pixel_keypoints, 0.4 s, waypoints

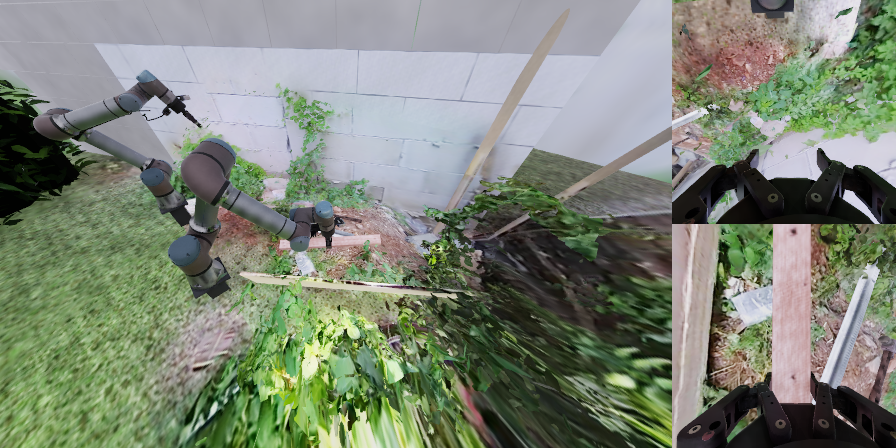R -35 102 1110, 6 55 83, -2 -83 55, 57. L -887 -641 1277, 36 41 84, -65 -53 54, 88. Camera 998, 0 -70 -71

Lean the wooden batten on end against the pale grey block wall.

R479471520486494529485486509
